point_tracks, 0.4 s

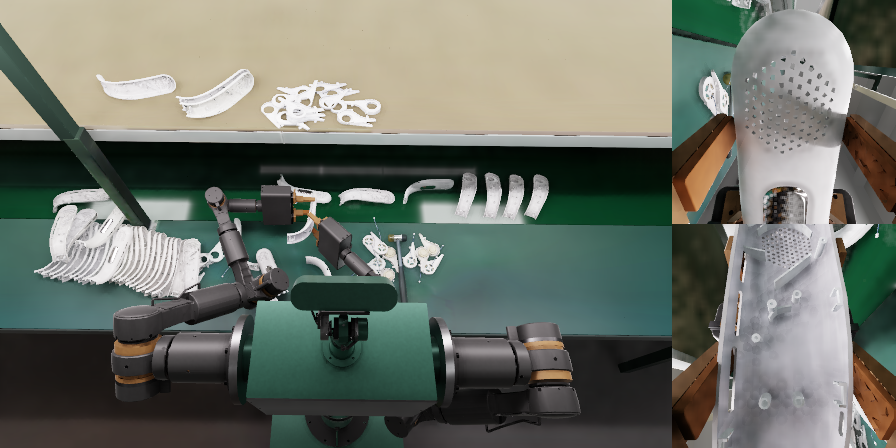R -74 -5 1198, -67 -60 45, -6 64 77, 49. L -80 -56 1240, 100 0 9, 7 -65 -76, 50. Camera 1187, 1 -51 -86
0: (337.9, 247.0, 1.144)
1: (311.5, 214.7, 1.171)
2: (311.3, 229.4, 1.224)
10: (271.6, 205.9, 1.229)
11: (310.7, 198.3, 1.213)
12: (310.2, 213.6, 1.266)

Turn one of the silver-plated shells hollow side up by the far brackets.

0: (337.9, 247.0, 1.144)
1: (311.5, 215.2, 1.173)
2: (311.3, 228.8, 1.222)
10: (271.7, 205.9, 1.229)
11: (310.8, 196.2, 1.206)
12: (310.2, 215.6, 1.274)
